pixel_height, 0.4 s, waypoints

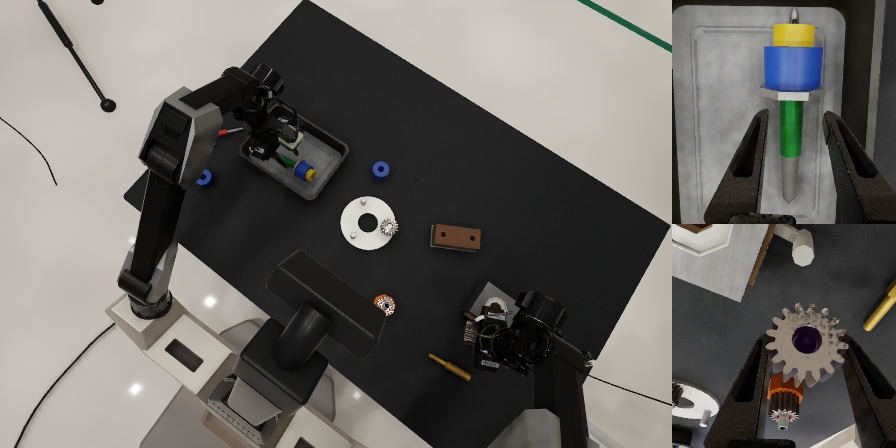R 292 761 -67, -7 100 7, -21 5 -98, 43. L -113 785 346, 44 85 -29, -57 1 -82, 33. Camera 855, 0 98 22, 100 0 0

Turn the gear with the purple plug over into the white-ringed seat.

R490321115494482433457 L290158070500500500501
